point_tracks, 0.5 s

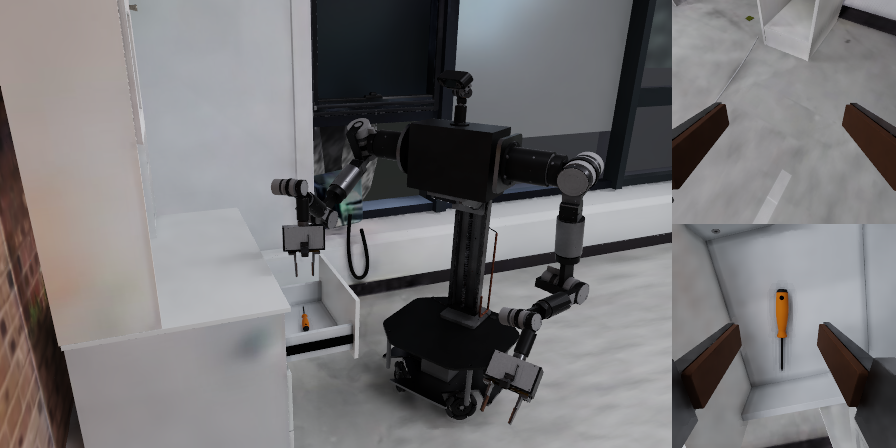R -108 166 1740, 2 98 18, -99 4 -13, 49. L 451 530 1418, -48 82 -31, -77 -22 60, 74. Base. Head -28 39. Camera 754, 0 -94 -34
0: (303.6, 238.2, 1.718)
1: (314.7, 271.8, 1.744)
2: (294.6, 272.9, 1.735)
10: (512.7, 374.1, 1.456)
11: (481.1, 406.0, 1.447)
12: (513.3, 420.8, 1.390)
base: (0.000, 0.000, 0.000)
head: (-0.482, 0.678)

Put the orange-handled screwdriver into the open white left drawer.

0: (303.5, 232.1, 1.709)
1: (314.6, 266.0, 1.735)
2: (294.3, 267.0, 1.726)
head: (-0.481, 0.678)
